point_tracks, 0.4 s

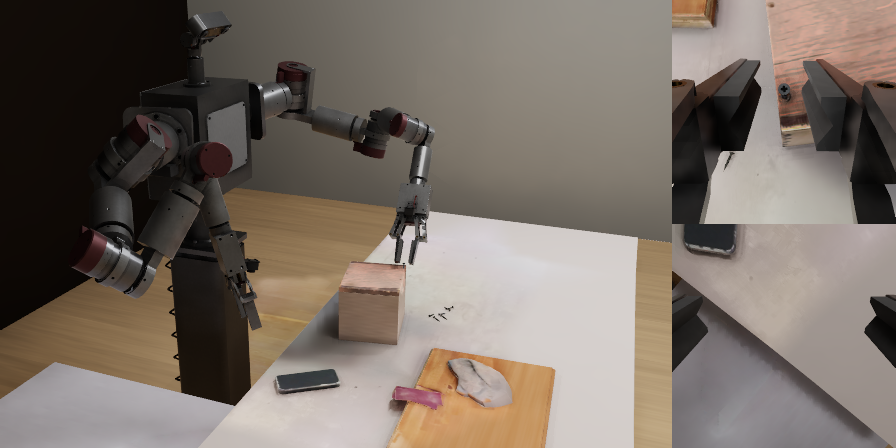R -172 203 1511, 27 93 23, 33 13 -93, 82. L 178 88 1915, -19 94 -29, -95 -10 30, 24. Camera 912, 0 -94 -34
0: (233.7, 269.5, 1.484)
1: (246.2, 317.5, 1.559)
2: (257.6, 330.3, 1.463)
10: (412.2, 214.8, 1.949)
11: (396.5, 257.3, 1.921)
12: (413.2, 259.2, 1.908)

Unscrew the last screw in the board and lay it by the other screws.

0: (233.7, 269.6, 1.484)
1: (246.1, 317.5, 1.559)
2: (257.6, 330.4, 1.463)
10: (411.7, 216.9, 1.950)
11: (395.6, 259.4, 1.922)
12: (412.6, 261.5, 1.909)
